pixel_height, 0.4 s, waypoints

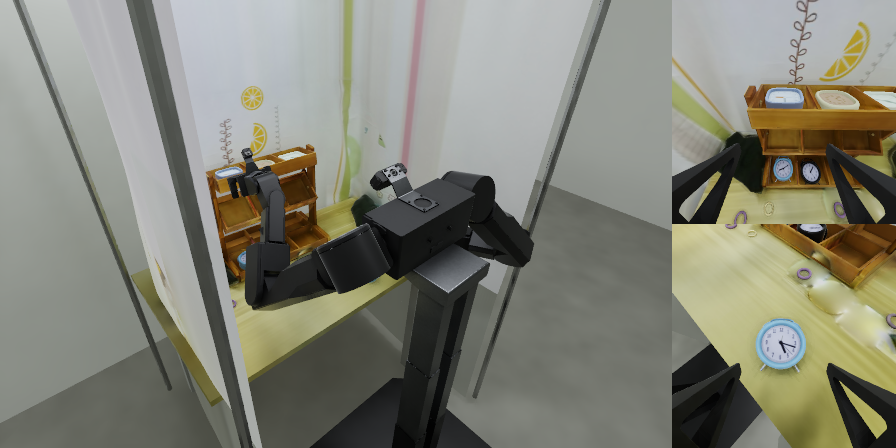R 170 958 1172, -72 69 6, 9 0 100, 99. L -296 628 1168, -53 36 77, 82 -1 57, 99. Base. Camera 1045, 0 56 83, 100 0 0

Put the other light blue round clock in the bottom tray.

R377262072499501501501 L250184418505501503501 B500500500
